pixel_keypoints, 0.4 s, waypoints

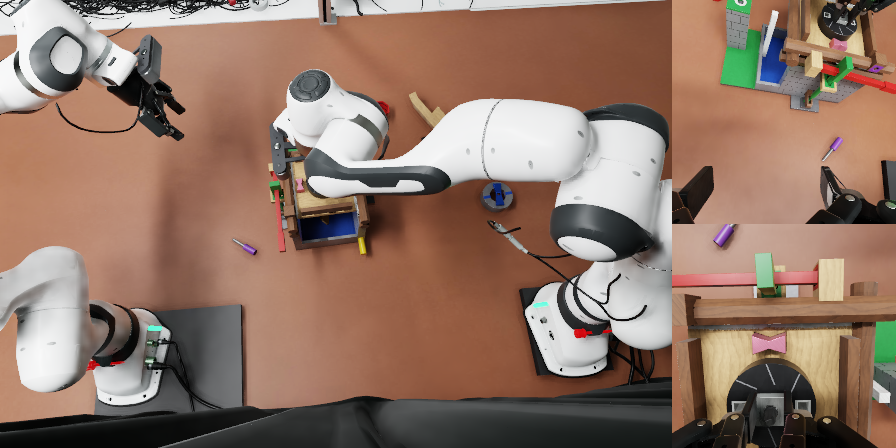R -37 -108 1074, 2 35 94, -13 -93 35, 26. L -350 -225 1045, 52 45 73, 16 78 -60, 88. Camera 1171, -1 -35 -94

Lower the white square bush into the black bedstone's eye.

R482390492486444491483412494 L304302500347377500349331500
